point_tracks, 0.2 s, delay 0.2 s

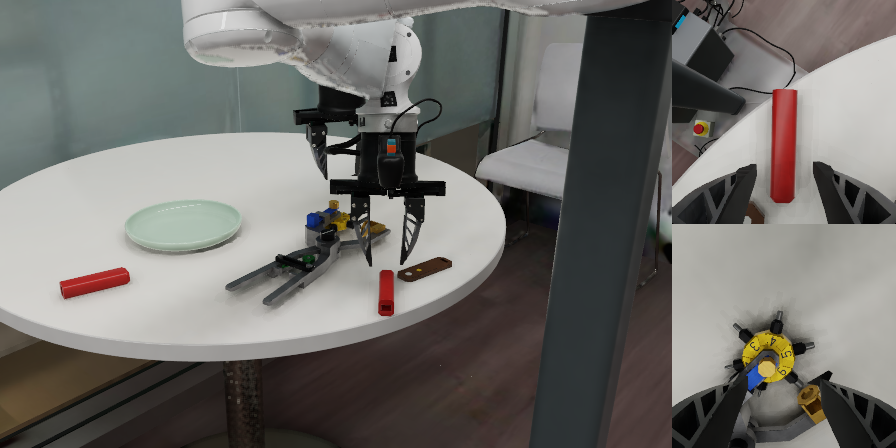R 7 -84 1136, 0 92 39, 97 -9 23, 52. L 66 37 946, 0 99 15, -100 -1 3, 37. Camera 465, 0 -92 -39
0: (341.0, 94.9, 1.090)
1: (318.2, 172.2, 1.128)
2: (362.5, 168.7, 1.144)
10: (387.3, 160.8, 0.929)
11: (364.5, 252.3, 0.947)
12: (408.0, 252.6, 0.945)

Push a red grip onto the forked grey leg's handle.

10: (392.0, 161.6, 0.929)
11: (367.1, 252.5, 0.948)
12: (410.3, 254.1, 0.944)
